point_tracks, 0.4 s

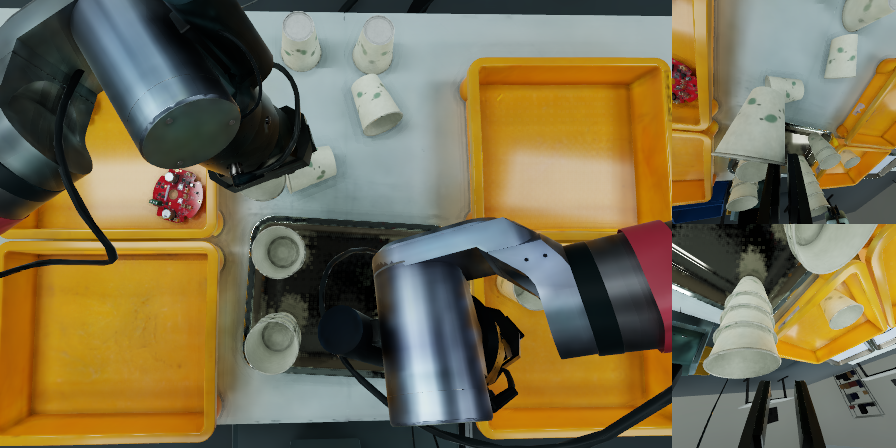R 169 168 479, 43 39 82, 77 -63 -11, 22. L -69 -72 493, 21 13 97, 93 -32 -16, 4. Camera 691, 3 -7 -100
0: (456.3, 348.4, 0.381)
1: (459.9, 370.9, 0.481)
2: (487.7, 350.7, 0.477)
10: (238.2, 133.6, 0.377)
11: (289.7, 163.6, 0.491)
12: (272.4, 170.1, 0.495)

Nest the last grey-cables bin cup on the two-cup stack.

0: (547.5, 319.9, 0.423)
1: (501.8, 317.3, 0.542)
2: (532.2, 306.4, 0.538)
10: (248.3, 136.2, 0.342)
11: (294.4, 209.4, 0.442)
12: (277.8, 218.1, 0.439)
